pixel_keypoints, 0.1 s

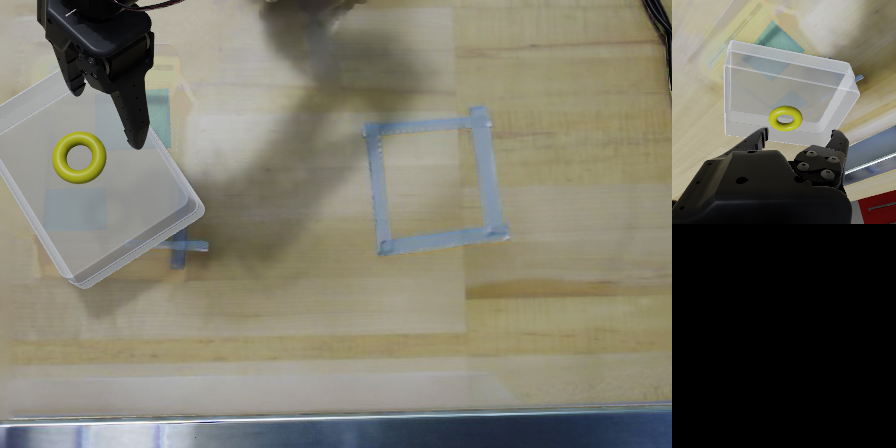R -167 -86 618, -28 47 84, 72 68 -14, 51. Camera 702, -1 -18 -98

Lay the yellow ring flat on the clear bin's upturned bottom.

done
